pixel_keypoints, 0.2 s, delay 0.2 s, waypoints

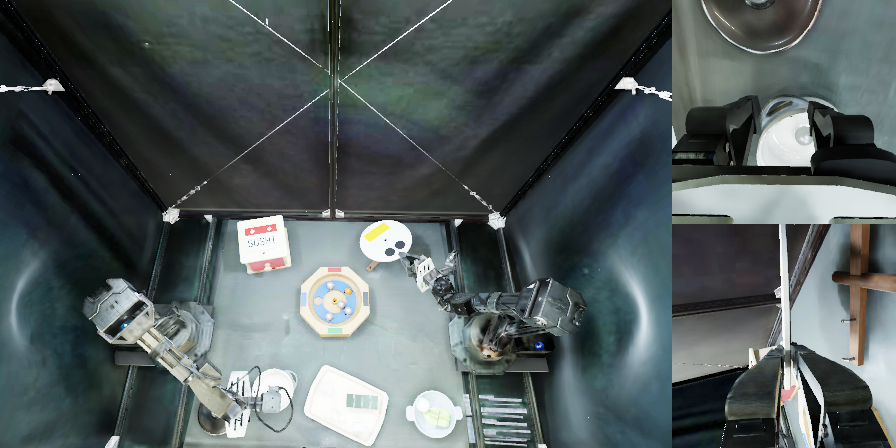R 206 99 1199, -53 -56 64, 20 64 74, 5. L -252 489 1044, 3 41 91, -4 -91 41, 39. Camera 1247, 1 -44 -90

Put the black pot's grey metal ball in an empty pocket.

R590584501564544502564548496 L403762499414748497413778500
